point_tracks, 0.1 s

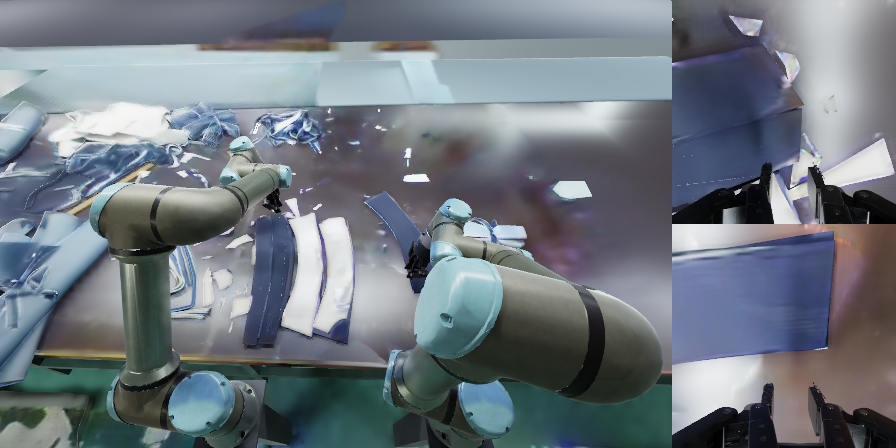R 254 163 956, -20 64 74, -3 75 -66, 31. L -244 -71 1172, 27 64 72, 9 -76 64, 31. Camera 915, -2 -65 -76
0: (424.9, 251.4, 0.868)
1: (408.7, 265.0, 0.973)
2: (410.8, 277.8, 0.940)
10: (265.4, 186.2, 1.086)
11: (279.7, 202.8, 1.189)
12: (276.9, 211.6, 1.156)

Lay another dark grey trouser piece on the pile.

0: (394.2, 250.6, 0.872)
1: (382.1, 264.1, 0.978)
2: (383.4, 276.7, 0.945)
10: (265.4, 186.2, 1.086)
11: (279.7, 202.8, 1.189)
12: (277.0, 211.5, 1.156)
